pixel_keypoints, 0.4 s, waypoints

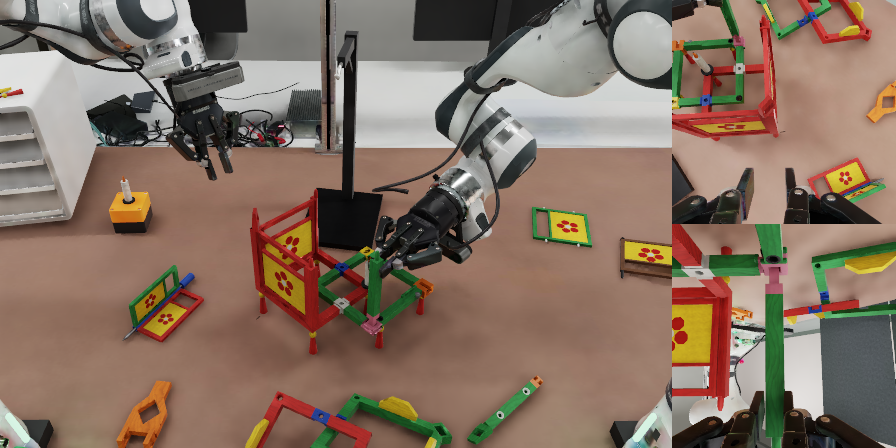R 73 69 955, -70 60 -39, 69 43 -58, 16. L -208 -96 1027, 29 91 30, -74 41 -54, 26. Camera 817, 1 -81 -59

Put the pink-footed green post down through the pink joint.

R590498503539558498548567507 L359320500371427498395411501
